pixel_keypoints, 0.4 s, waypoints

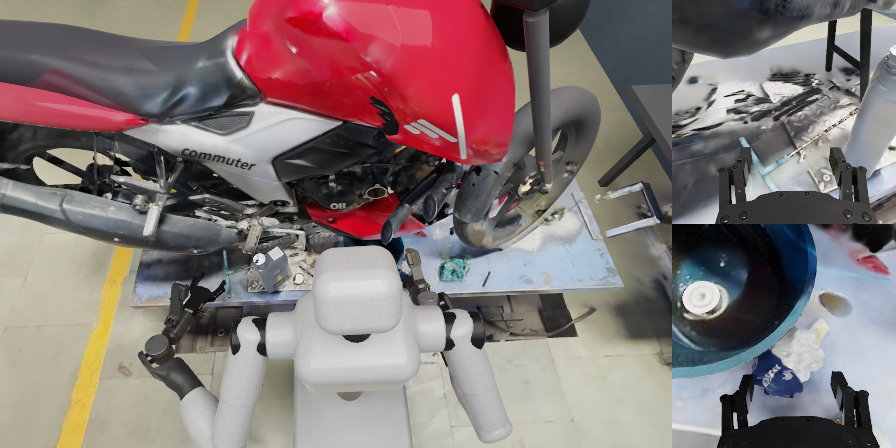R 253 185 1336, -9 -24 97, 97 -24 3, 72. L -404 181 1195, 32 -65 68, 94 30 -16, 72. Camera 1308, -2 -50 -87

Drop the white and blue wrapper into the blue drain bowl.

R575591528554575526577567525
